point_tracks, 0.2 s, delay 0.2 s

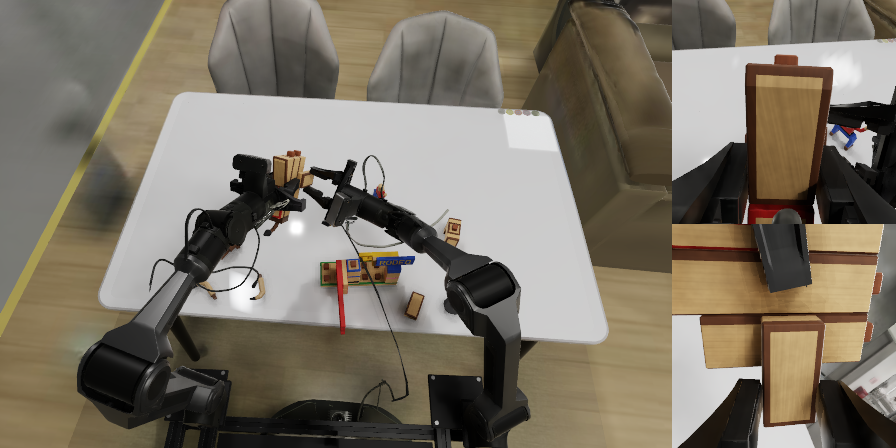R -51 -96 904, -87 -43 22, 35 -88 -32, 29. L -109 -89 848, 36 -45 82, 92 28 -25, 31. Camera 960, 0 -51 -86
0: (360.8, 203.7, 0.877)
1: (309.4, 191.0, 0.912)
2: (316.7, 171.1, 0.897)
10: (253.4, 204.6, 0.750)
11: (294.7, 184.5, 0.842)
12: (272.9, 178.1, 0.855)

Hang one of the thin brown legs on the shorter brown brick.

0: (360.4, 203.8, 0.876)
1: (307.9, 193.8, 0.912)
2: (317.3, 168.3, 0.893)
10: (253.0, 204.5, 0.750)
11: (287.4, 182.0, 0.846)
12: (278.8, 179.6, 0.851)
